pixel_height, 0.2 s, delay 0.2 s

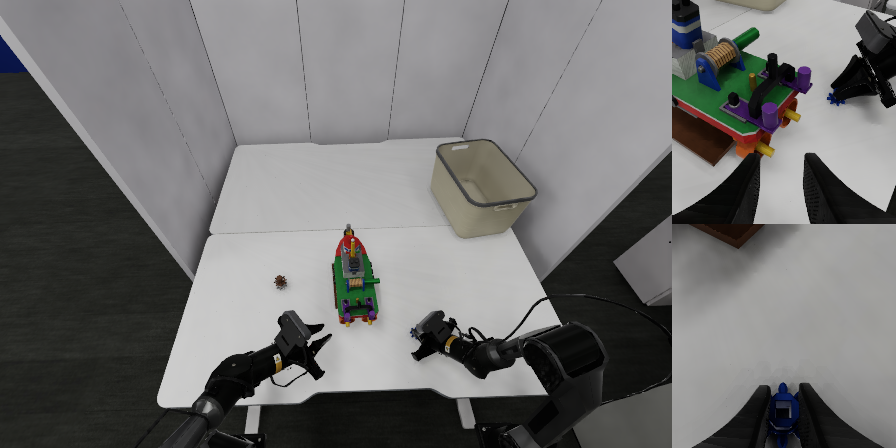R 223 901 339, -44 69 57, 79 0 61, 17. L -50 729 270, 70 46 54, 60 1 -80, 26. Camera 929, -2 76 65, 100 3 0

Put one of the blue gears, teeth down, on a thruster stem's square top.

R423318066502501487483 L323333200500500500501
